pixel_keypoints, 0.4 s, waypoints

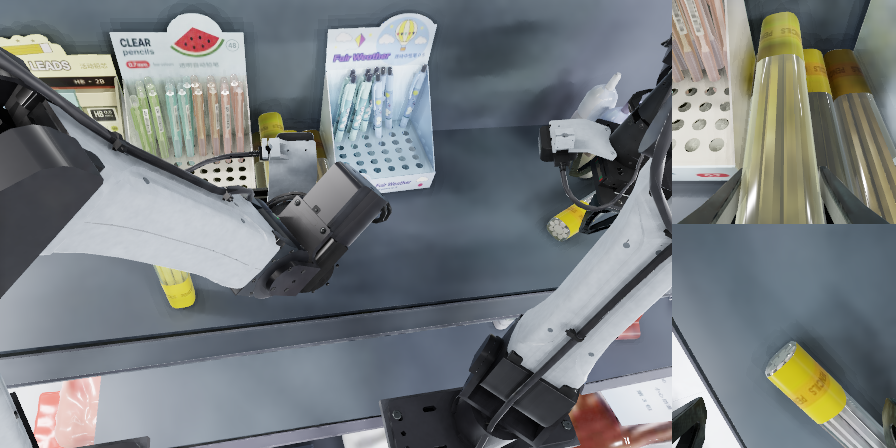R 334 -37 638, -19 56 81, 15 -80 59, 98. L -71 -38 620, -22 -42 88, 98 -9 20, 38. Camera 546, 8 -57 -82

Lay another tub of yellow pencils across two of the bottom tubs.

R811365500754514498740411502 L468515511457457502442458513
